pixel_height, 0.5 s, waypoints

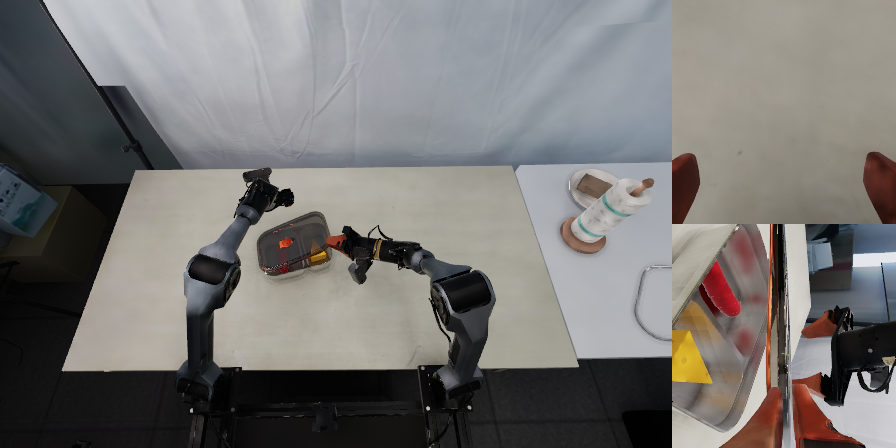R -20 869 448, -90 30 33, -28 -95 11, 6. L -224 918 610, -14 90 42, 96 2 27, 96. Camera 1020, -1 86 50, 100 1 0

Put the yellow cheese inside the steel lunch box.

R334250112500501502494 L268204102500500500501
